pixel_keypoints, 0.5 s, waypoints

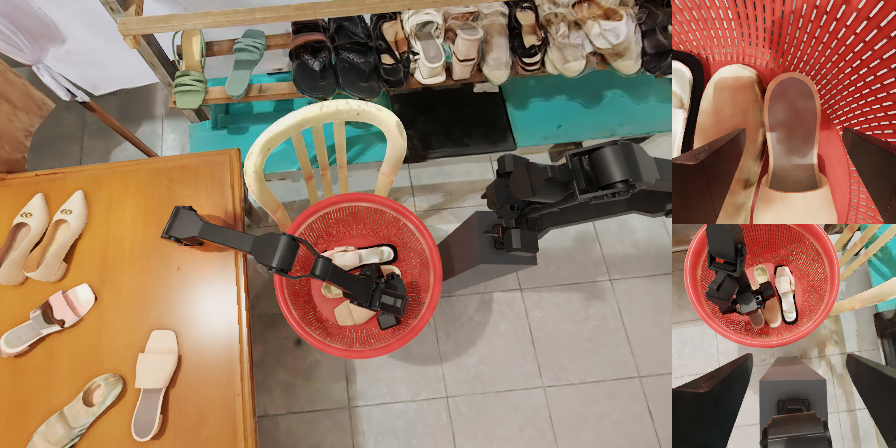R 306 -20 748, -40 23 89, 4 -96 27, 71. L 153 219 1130, 40 18 90, 32 89 -32, 75. Camera 921, -1 -27 -96

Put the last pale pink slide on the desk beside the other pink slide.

R702458501651520501648451503 L543608545560628542549589539
